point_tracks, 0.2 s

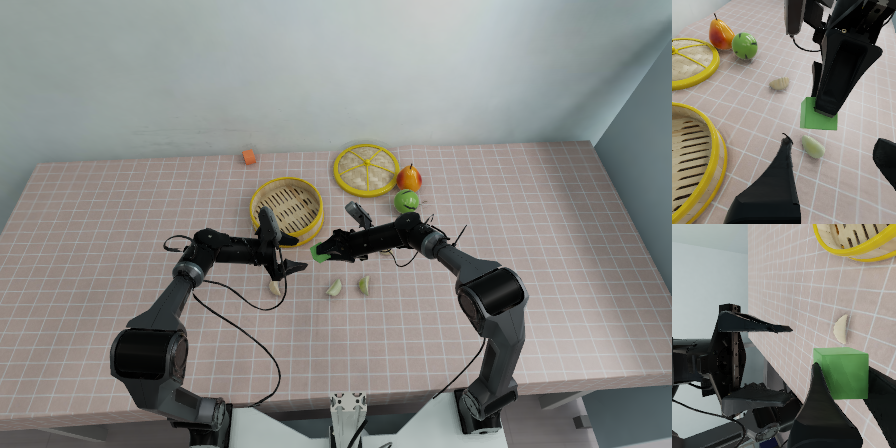R -26 68 985, -88 25 41, 48 42 77, 33. L -92 70 955, 79 10 60, 35 74 -58, 69. Camera 1023, -2 -56 -83
0: (370.5, 240.3, 0.935)
1: (319.7, 247.9, 0.965)
2: (330.7, 255.9, 1.005)
10: (249.5, 250.7, 0.883)
11: (302.3, 269.1, 0.929)
12: (291.2, 239.3, 0.981)

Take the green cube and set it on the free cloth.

0: (370.6, 240.5, 0.933)
1: (321.0, 249.2, 0.966)
2: (328.8, 255.0, 0.996)
10: (250.5, 250.4, 0.882)
11: (303.4, 268.9, 0.927)
12: (292.8, 239.3, 0.978)
